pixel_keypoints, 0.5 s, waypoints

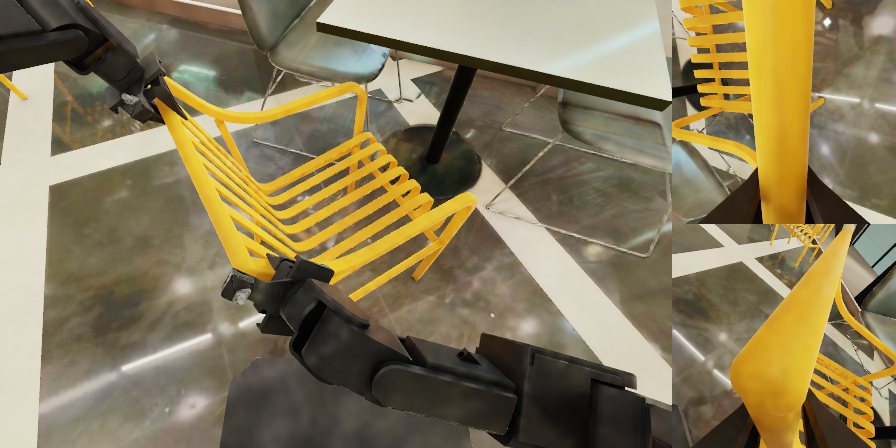R -99 63 438, -60 -36 71, 50 -87 -2, 27. L -291 -192 544, 34 39 86, -81 59 6, 21. Base. Camera 1138, 0 -49 -87

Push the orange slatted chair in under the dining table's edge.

R477637491429577492436559494 L278259499339348497348338499 B494524473
